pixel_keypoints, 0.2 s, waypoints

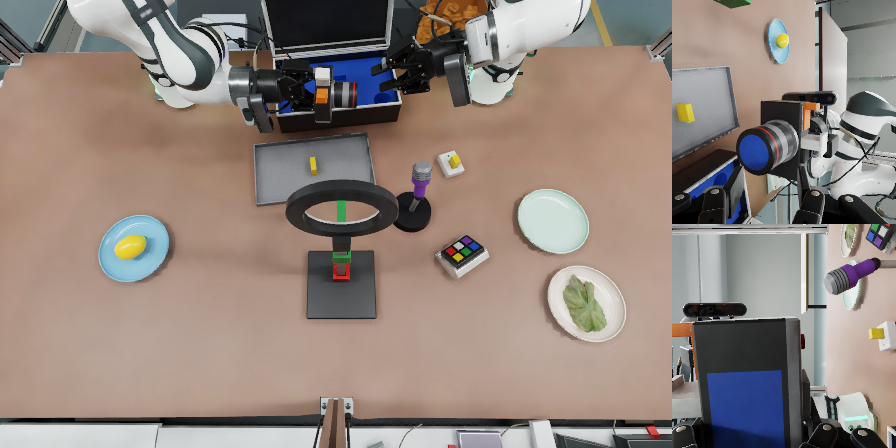R -15 -316 767, 100 5 -5, 3 32 95, 73. L 94 -313 708, -89 14 44, -46 -34 -82, 49. Camera 943, -1 -33 -94

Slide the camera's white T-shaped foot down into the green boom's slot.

R443296500493286526495309476 L596229433534263476550291459
